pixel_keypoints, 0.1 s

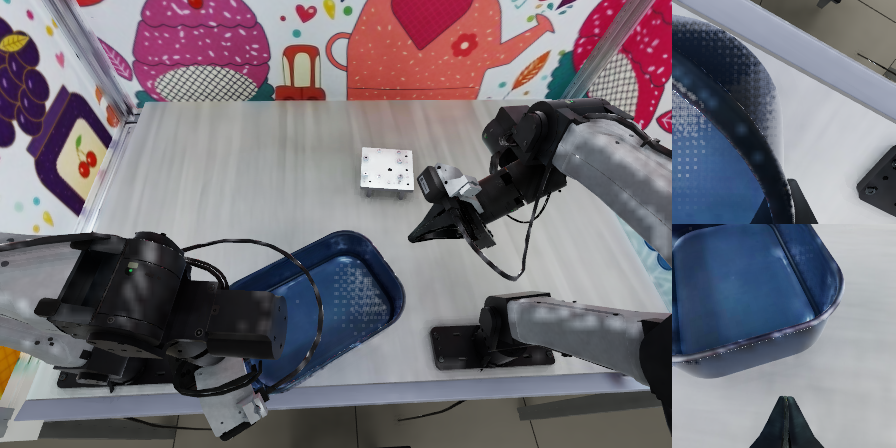R 121 18 507, -79 47 40, -22 -82 53, 0. L -136 177 472, 8 50 86, -86 47 -19, 3. Camera 609, 3 -53 -85

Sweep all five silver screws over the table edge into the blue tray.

R661457500584527500579510500 L359713475388737482402729479
